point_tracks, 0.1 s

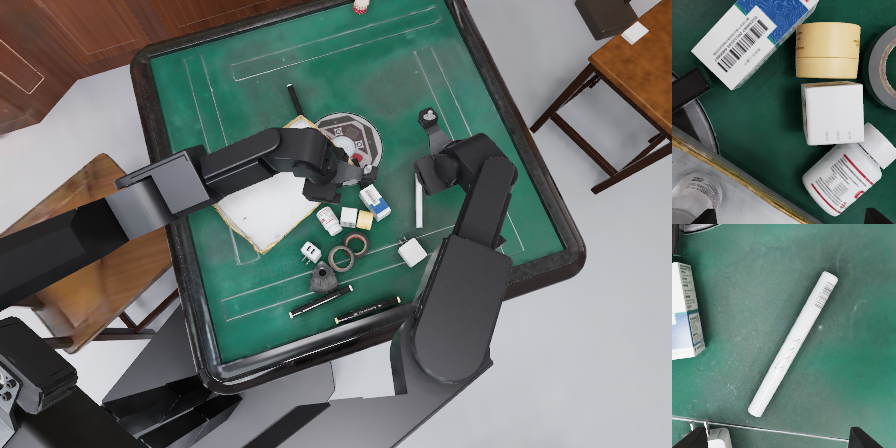R 188 -98 793, -10 2 99, 90 -42 10, 51. L 2 -73 846, 30 29 91, -19 95 -24, 54. Camera 926, -1 -26 -97
0: (456.9, 163.2, 0.673)
1: (416.4, 180.9, 0.789)
2: (448.2, 166.0, 0.796)
10: (317.5, 164.4, 0.737)
11: (333.5, 205.8, 0.837)
12: (340.3, 172.5, 0.855)

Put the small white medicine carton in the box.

0: (457.0, 163.2, 0.673)
1: (416.3, 181.0, 0.789)
2: (448.5, 165.9, 0.796)
10: (324.0, 180.0, 0.741)
11: (338.5, 220.5, 0.840)
12: (345.1, 187.0, 0.860)
